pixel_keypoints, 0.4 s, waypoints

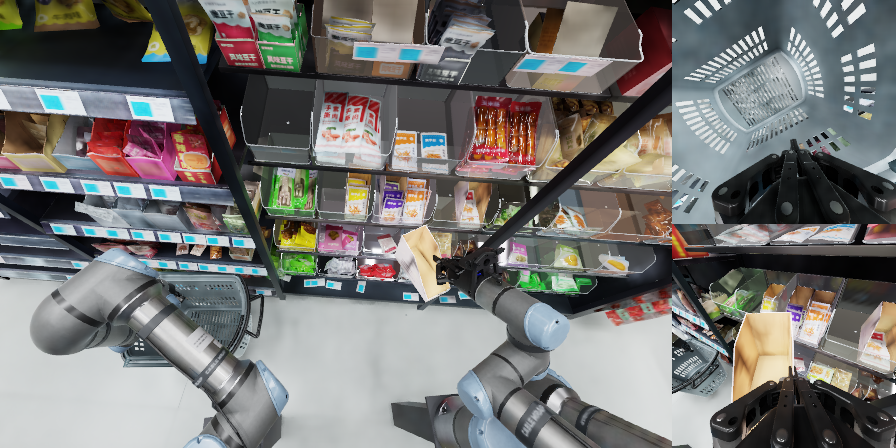R 288 99 793, -37 -32 87, 90 -35 25, 2. L -692 321 1239, -3 39 92, -88 -44 16, 0. Camera 1629, 4 -52 -85

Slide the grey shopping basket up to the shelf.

R623581501587556500591553498 L339597503348600505357606503
